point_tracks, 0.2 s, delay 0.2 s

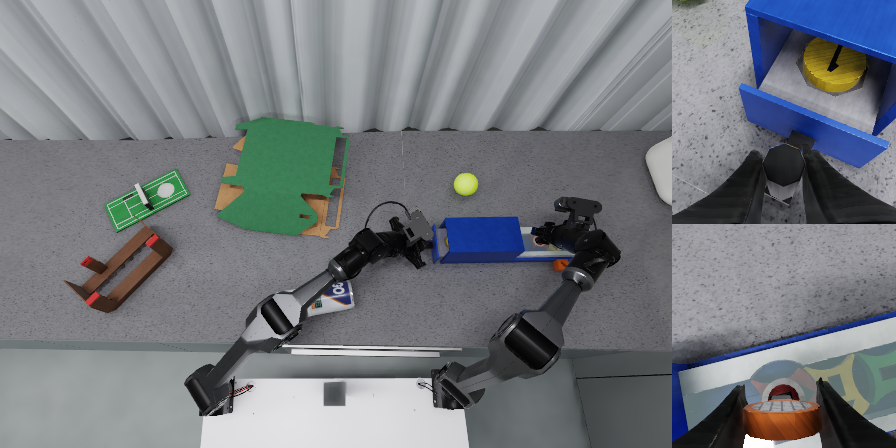R 552 21 1022, 10 -11 99, 98 19 -7, 35. L 226 43 1056, 65 -4 76, 44 83 -34, 20. Camera 1056, 0 -38 -92
0: (574.3, 239.1, 0.903)
1: (540.1, 230.0, 1.024)
2: (562.1, 234.2, 1.020)
10: (396.9, 243.6, 0.965)
11: (425.1, 246.6, 1.049)
12: (417.4, 234.0, 1.063)

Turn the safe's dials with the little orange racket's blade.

0: (572.1, 239.3, 0.906)
1: (544.7, 229.9, 1.025)
2: (552.5, 231.5, 1.024)
10: (396.8, 243.6, 0.965)
11: (423.2, 243.5, 1.053)
12: (419.3, 237.1, 1.059)
